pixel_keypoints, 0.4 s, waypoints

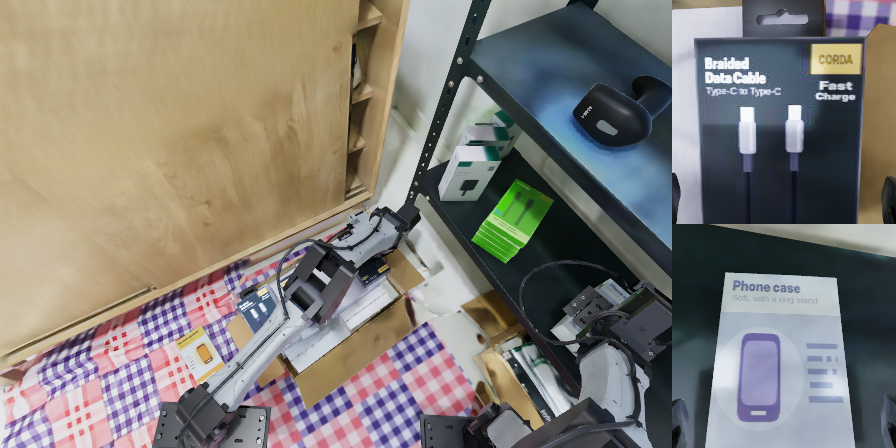R 533 187 743, 59 0 80, 61 65 -45, 97. L 80 81 1066, -24 26 94, 82 -46 33, 98. Camera 1226, 2 -49 -87

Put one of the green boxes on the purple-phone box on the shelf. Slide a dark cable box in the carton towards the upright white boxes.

R725593495701529487760590503 L493567396504553410463594411
